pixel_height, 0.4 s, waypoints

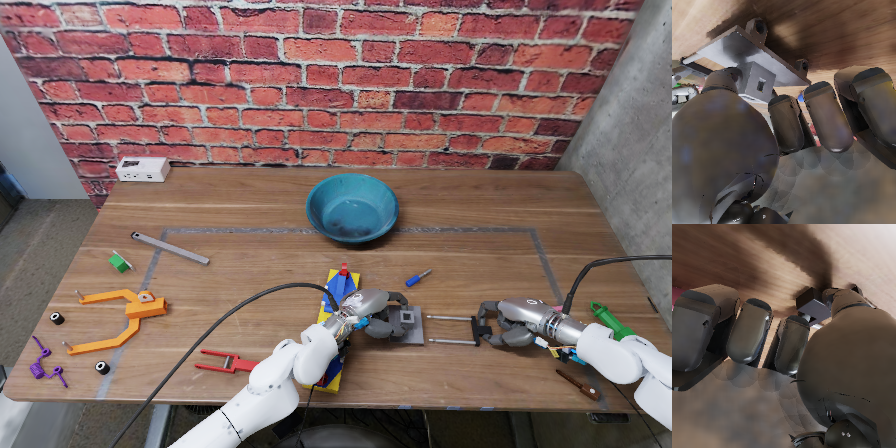R 342 880 442, -51 86 1, -3 0 -100, 19, tips -18 -141 245, -16 -170 246, -3 -137 150, 18 -140 143, 34 -151 127. L 155 849 453, 71 71 -2, 3 0 100, 28, tips -45 147 237, -45 184 237, -19 146 142, 0 150 131, 19 159 122. Camera 890, 0 75 66, 100 0 0

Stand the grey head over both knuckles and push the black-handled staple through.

R484331011500500500481t500500500i500500500m500500500 L405314069500500500472i500500500
